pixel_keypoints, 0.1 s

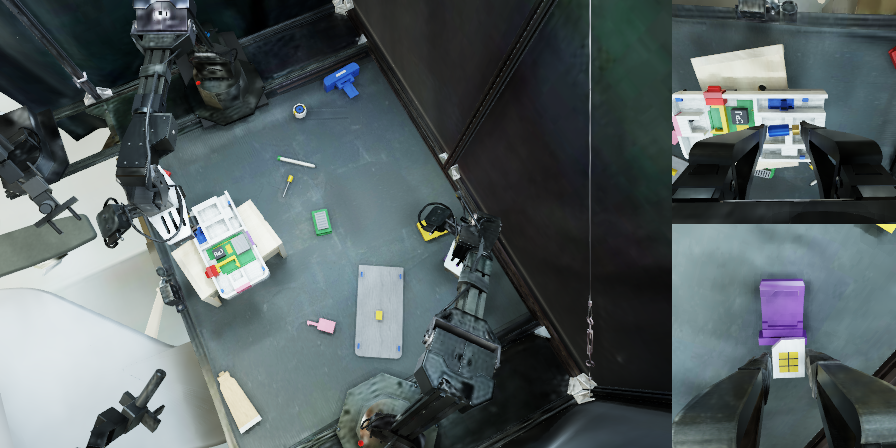R 301 85 1016, 6 37 93, 63 -74 25, 19. L -291 -4 856, -1 32 95, -49 -83 28, 30. Camera 1037, 0 -30 -95

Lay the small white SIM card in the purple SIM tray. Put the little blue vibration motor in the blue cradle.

R639528497625557500629548495 L334470517353494511357506521
